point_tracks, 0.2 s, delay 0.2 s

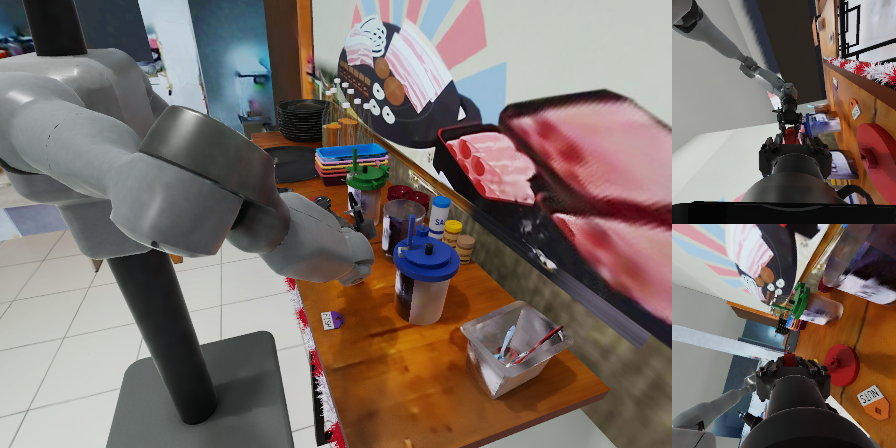R -41 -56 874, -21 -40 89, 33 83 45, 26. L -80 -43 886, 64 16 -75, 32 83 45, 42. Camera 590, -1 -85 -53
0: (328.9, 220.2, 0.767)
1: (317.2, 195.0, 0.864)
2: (323.3, 210.1, 0.885)
10: (283.0, 202.9, 0.976)
11: (310.4, 217.7, 0.900)
12: (301.9, 197.8, 0.872)

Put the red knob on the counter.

0: (328.9, 220.2, 0.767)
1: (319.0, 199.4, 0.870)
2: (321.6, 205.9, 0.879)
10: (285.7, 202.6, 0.965)
11: (310.8, 210.8, 0.879)
12: (308.1, 204.3, 0.870)
